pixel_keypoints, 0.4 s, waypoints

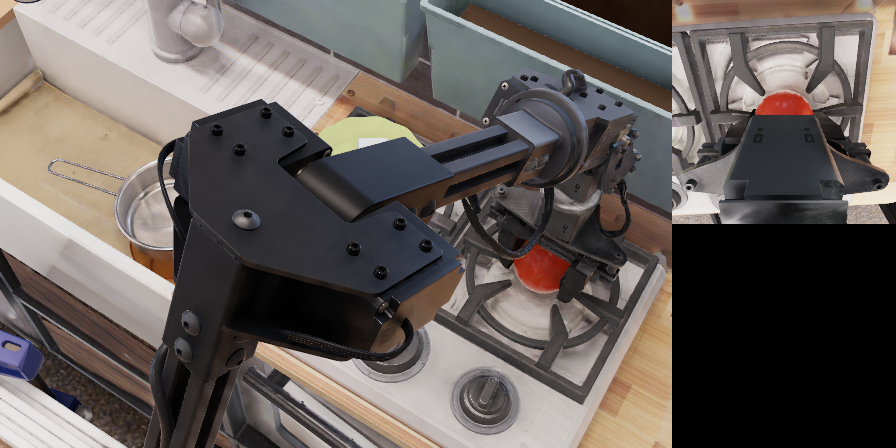R 150 29 649, 0 55 83, 80 50 -33, 42. Camera 600, 0 -54 -84

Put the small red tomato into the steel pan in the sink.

R754372472701519467725541488
